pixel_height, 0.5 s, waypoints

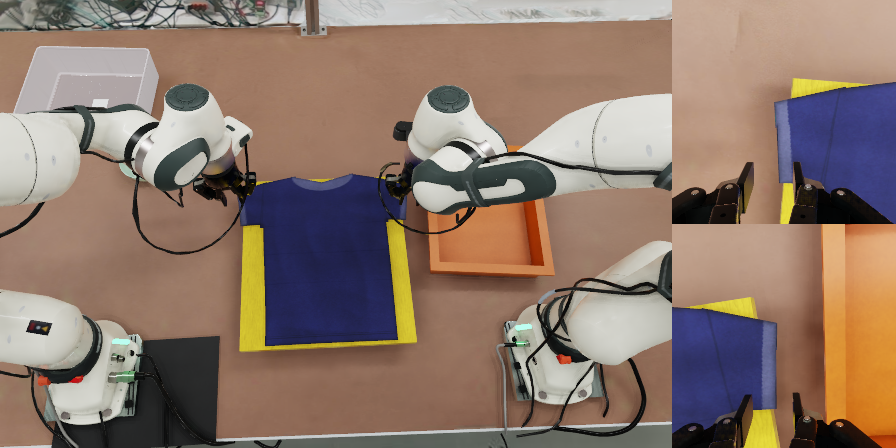R 183 967 472, -2 100 -3, 100 2 -7, 37. L -231 956 466, 2 100 -4, 99 -2 12, 36. Camera 1099, 1 92 39, 100 -1 0

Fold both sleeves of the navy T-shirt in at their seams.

R406205101503503498499 L236206122504486504501
